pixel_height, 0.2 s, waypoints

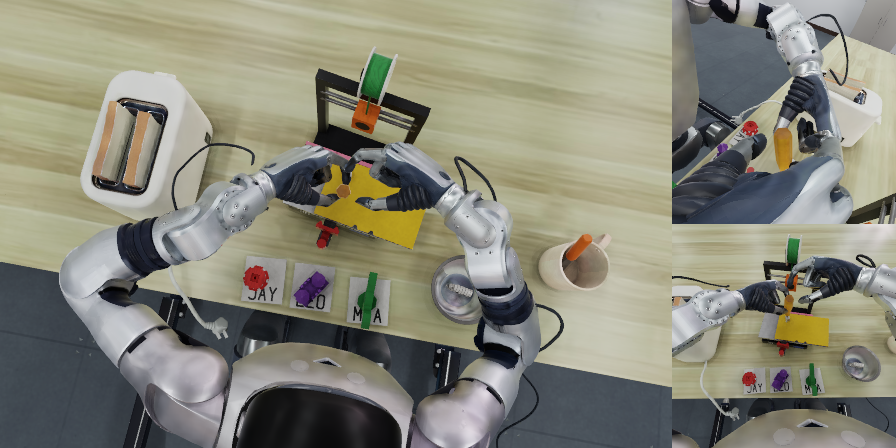R 38 536 144, -89 40 -21, -31 -20 93, 34, tips -3 73 135, -1 120 133, -11 81 86, -26 81 86, -39 85 77. L 19 588 151, 76 54 -35, 41 1 91, 17, tips 4 82 131, 2 114 133, 12 82 88, 27 82 88, 40 86 80. Camera 819, 2 98 17, 100 -2 0

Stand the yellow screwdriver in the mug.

R349190273499500499499t500500500i500500500 L341190231500500500483t500499500i500500500
